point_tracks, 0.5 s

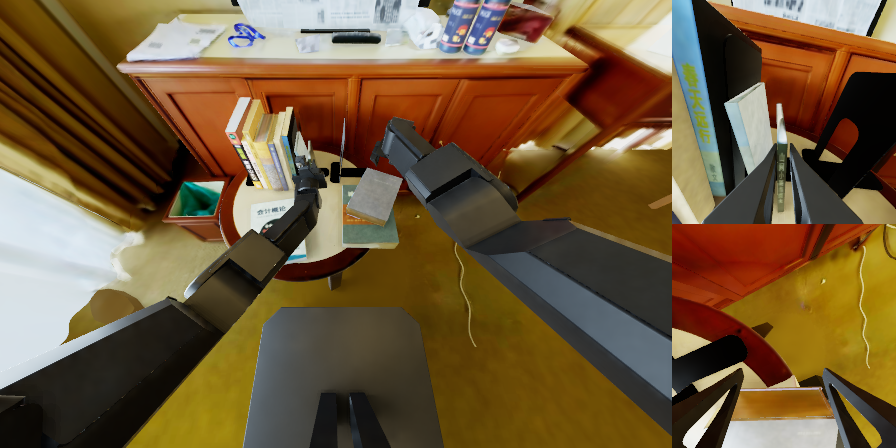R 195 -208 684, 10 31 95, 91 36 -21, 89. L -84 -210 648, 0 -87 49, 99 -8 -14, 14. Base. Camera 565, 1 -49 -87
0: (396.3, 143.4, 0.570)
1: (375.2, 162.5, 0.695)
2: (404.4, 171.4, 0.672)
10: (309.3, 190.5, 0.590)
11: (316.5, 162.5, 0.646)
12: (306.9, 163.7, 0.651)
base: (0.000, 0.000, 0.000)

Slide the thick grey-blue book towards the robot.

0: (396.0, 144.2, 0.572)
1: (374.9, 163.2, 0.697)
2: (404.1, 172.3, 0.674)
10: (297.4, 205.5, 0.549)
11: (309.1, 176.5, 0.611)
12: (299.1, 176.8, 0.616)
